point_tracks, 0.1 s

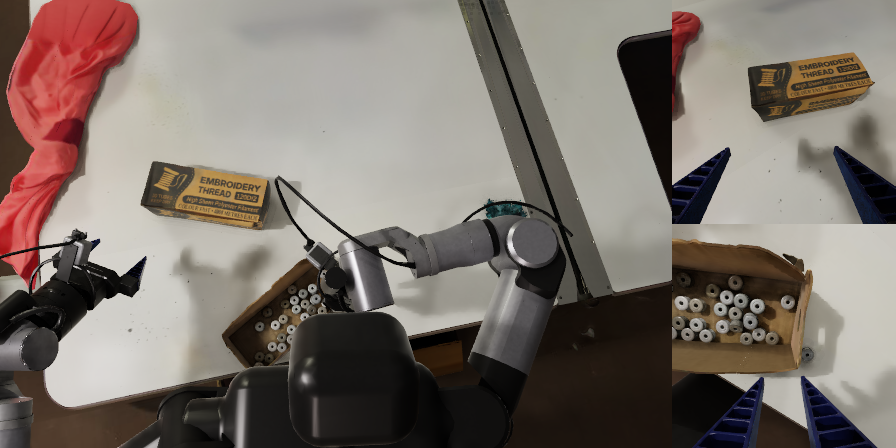R 21 141 1099, -15 18 97, 66 -71 24, 37. L -437 55 1025, 27 -55 79, 94 33 -9, 103. Camera 1221, 1 -29 -96
0: (356.2, 285.3, 0.982)
1: (337.0, 298.8, 1.092)
2: (354.4, 279.2, 1.106)
10: (80.2, 289.3, 0.930)
11: (147.6, 261.3, 1.019)
12: (92.8, 240.6, 1.030)

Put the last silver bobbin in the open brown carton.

0: (376.2, 283.8, 0.987)
1: (353.5, 297.4, 1.096)
2: (369.2, 276.6, 1.110)
